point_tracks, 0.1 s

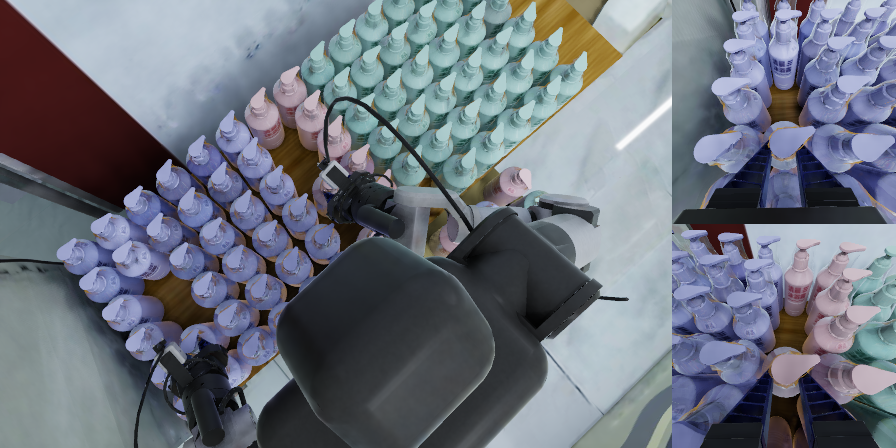R -13 -84 1065, -55 -31 78, 62 -77 13, 33. L -304 254 1010, -45 -40 80, 76 -64 11, 32. Camera 1230, 0 -17 -99
0: (362.0, 201.0, 0.971)
1: (322.8, 195.4, 1.061)
2: (337.8, 177.3, 1.068)
10: (205.0, 381.9, 0.914)
11: (201.8, 336.1, 1.013)
12: (182.1, 352.6, 1.007)

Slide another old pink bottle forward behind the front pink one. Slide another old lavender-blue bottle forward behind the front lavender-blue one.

0: (371.0, 210.1, 0.971)
1: (335.4, 199.8, 1.064)
2: (340.7, 192.8, 1.066)
10: (206.6, 383.2, 0.914)
11: (197.2, 342.1, 1.011)
12: (189.6, 348.4, 1.009)
